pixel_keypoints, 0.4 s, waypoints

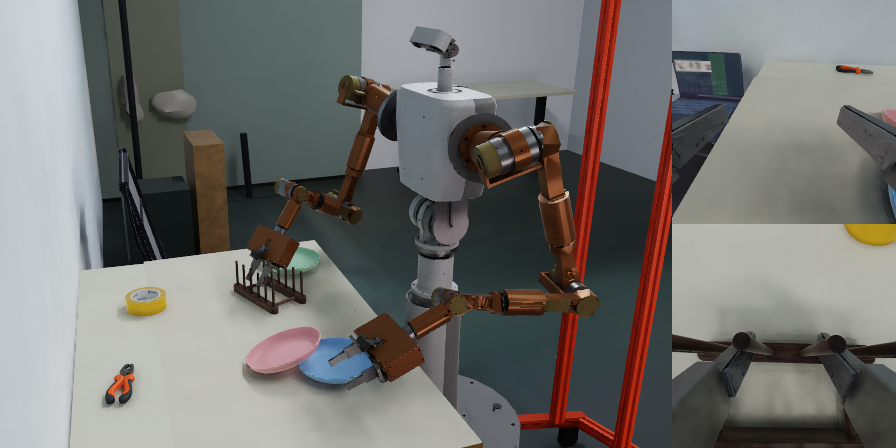R -236 160 1996, -46 88 -11, -66 -25 71, 45. L 15 304 1412, -86 47 -19, -37 -32 87, 84. Camera 906, 0 -94 -34

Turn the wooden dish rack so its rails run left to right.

R439527500423586503413576501 L557677498498702498517740498
